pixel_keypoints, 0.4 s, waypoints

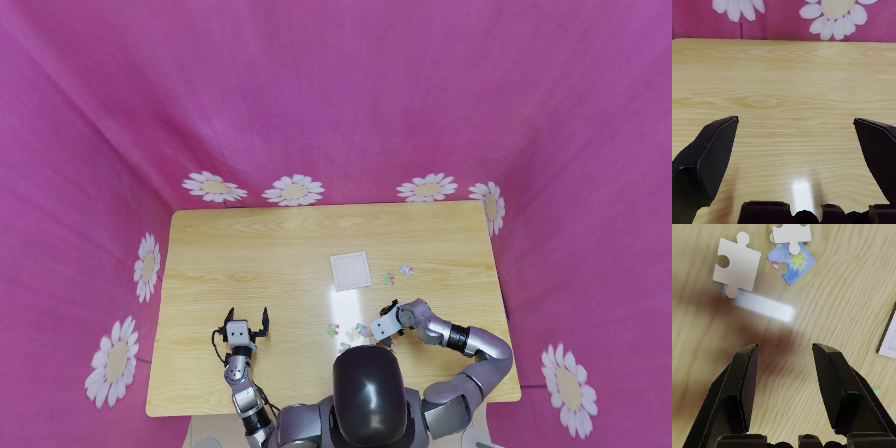R 138 267 1088, -33 33 89, -42 -89 18, 37. L -231 233 1046, 1 -75 66, 100 -1 -3, 82. Camera 1151, -1 -39 -92

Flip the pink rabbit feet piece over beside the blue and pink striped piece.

R576656526543685490539659496 L406695500
